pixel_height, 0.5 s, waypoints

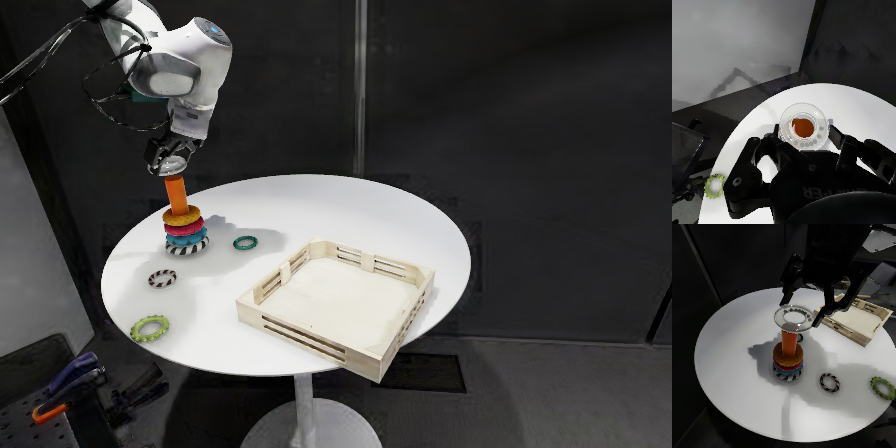R -381 306 849, -50 81 29, 47 -3 88, 83. Camera 528, 0 48 88, 100 1 0

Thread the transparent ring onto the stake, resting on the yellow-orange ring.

R174166218496493501459
